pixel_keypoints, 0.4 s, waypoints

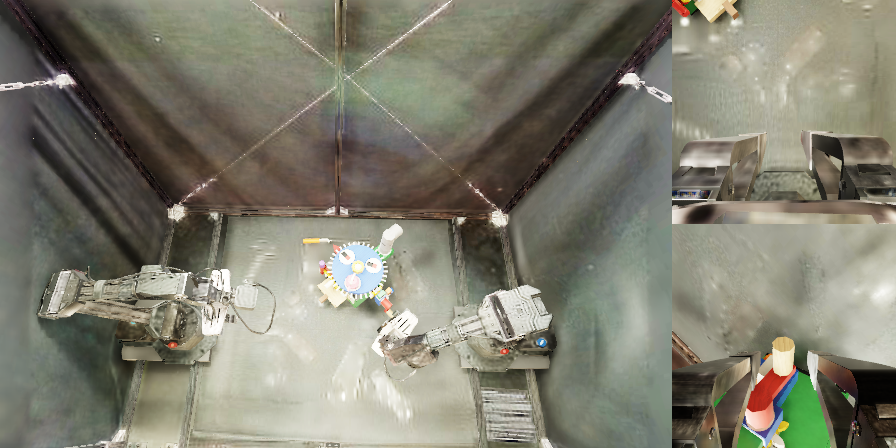R 174 289 1165, 14 -15 98, -65 73 20, 35. L -257 224 974, 29 44 85, -2 89 -45, 27. Camera 1250, 1 -44 -90

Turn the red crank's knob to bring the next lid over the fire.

R556662508560629509550645507 L374613500399642502402620498
